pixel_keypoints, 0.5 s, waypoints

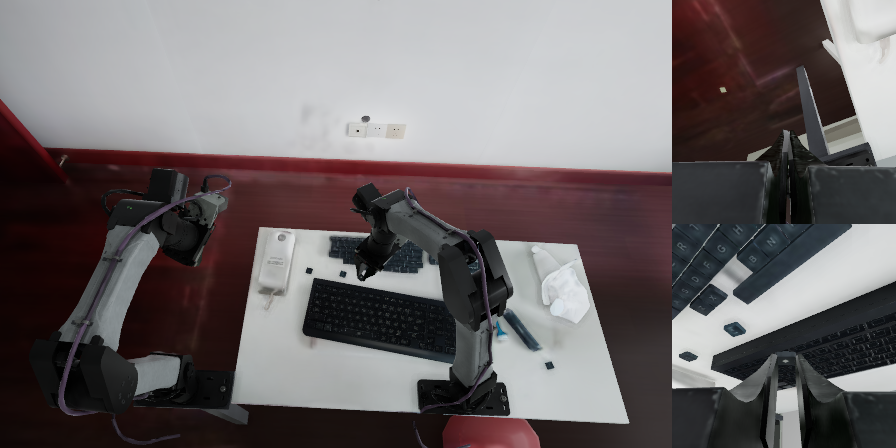R 70 123 1012, -9 56 82, 73 60 -34, 14. L -302 77 884, 14 23 96, 88 41 -22, 0. Camera 988, 2 -51 -86

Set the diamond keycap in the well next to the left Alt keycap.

R521583444502615439512622449 L333539500366555500359549500
